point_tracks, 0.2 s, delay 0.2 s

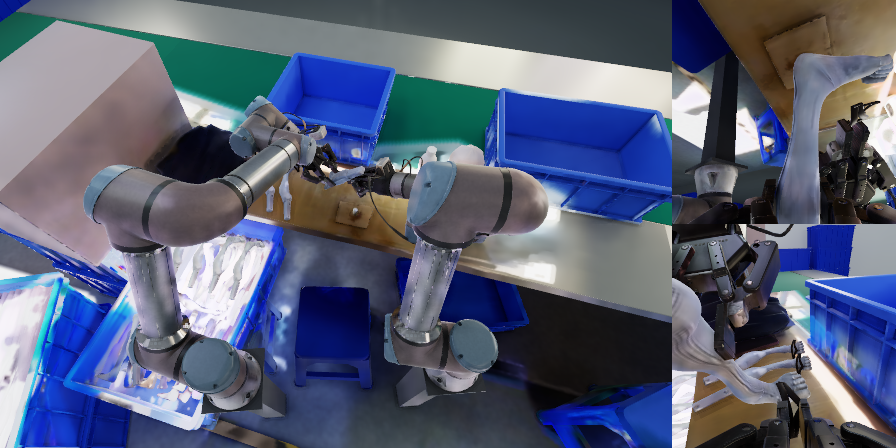R 51 -149 1164, -74 -18 64, 56 -70 45, 11. L -3 -140 1088, 74 62 27, 53 -77 34, 36. Camera 1066, -1 -53 -85
0: (381.5, 182.8, 1.087)
1: (348.9, 182.0, 1.157)
2: (354.0, 176.0, 1.171)
10: (305.7, 152.3, 1.056)
11: (340.0, 171.9, 1.098)
12: (330.2, 185.3, 1.079)

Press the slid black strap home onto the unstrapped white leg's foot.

0: (376.0, 181.8, 1.087)
1: (345.0, 180.2, 1.162)
2: (348.6, 175.9, 1.171)
10: (305.8, 152.2, 1.057)
11: (338.6, 173.9, 1.095)
12: (331.7, 183.3, 1.082)
